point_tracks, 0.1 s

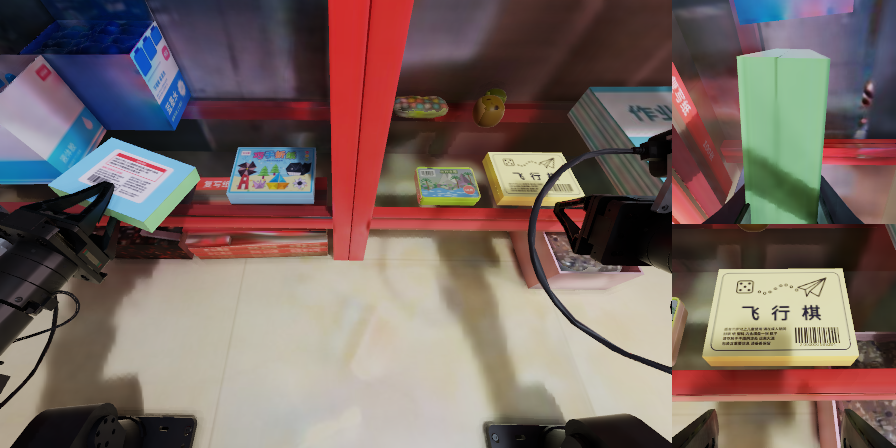R 317 -17 358, 1 -34 94, 100 2 -1, 60. L -287 -31 359, 22 -76 62, 13 -60 -79, 26. Camera 375, 0 -52 -85
0: (703.3, 250.7, 0.245)
1: (556.5, 209.5, 0.358)
2: (621.2, 210.6, 0.358)
10: (21.9, 283.8, 0.285)
11: (97.7, 186.2, 0.341)
12: (115.9, 210.8, 0.377)

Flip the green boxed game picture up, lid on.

0: (703.5, 250.9, 0.245)
1: (556.8, 209.5, 0.358)
2: (621.0, 210.5, 0.358)
10: (2.0, 278.7, 0.260)
11: (76.7, 172.9, 0.316)
12: (91.6, 191.4, 0.341)
